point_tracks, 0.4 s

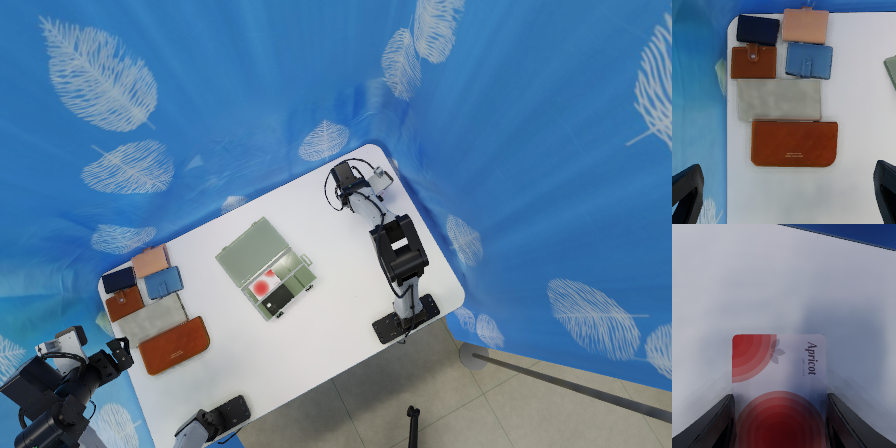R 113 -94 1229, 37 -12 92, 66 73 -17, 52. L -509 282 834, -21 -21 95, 88 -46 9, 98. Camera 1192, -1 -23 -97
0: (359.2, 197.0, 1.119)
1: (363.5, 186.9, 1.236)
2: (378.7, 203.0, 1.223)
10: (78.7, 387.4, 0.720)
11: (127.7, 340.0, 0.840)
12: (76.7, 366.7, 0.829)

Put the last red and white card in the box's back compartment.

0: (358.9, 196.8, 1.118)
1: (362.9, 187.2, 1.235)
2: (377.5, 202.7, 1.223)
10: (78.8, 387.4, 0.720)
11: (127.7, 340.0, 0.840)
12: (76.7, 366.7, 0.829)
